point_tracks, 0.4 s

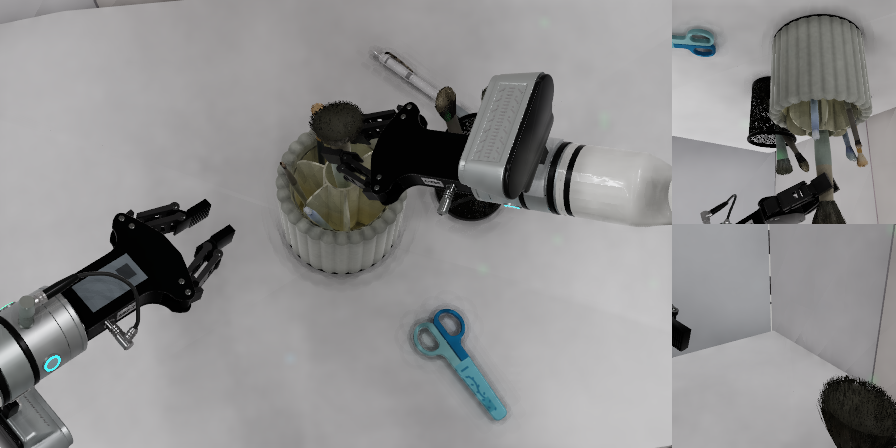R 5 -70 902, -83 -17 53, 36 -88 30, 18. L -102 2 812, 69 -48 55, -67 -70 24, 18. Camera 1029, 0 -32 -95
0: (461.9, 163.4, 0.839)
1: (333.3, 163.7, 0.897)
2: (348.7, 127.3, 0.908)
10: (85.5, 304.6, 0.746)
11: (193.6, 210.7, 0.817)
12: (223.7, 243.4, 0.808)

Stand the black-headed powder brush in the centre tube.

0: (458.5, 177.0, 0.863)
1: (336.4, 167.9, 0.922)
2: (344.4, 149.1, 0.928)
10: (85.5, 304.4, 0.746)
11: (193.2, 210.2, 0.817)
12: (223.9, 243.6, 0.808)
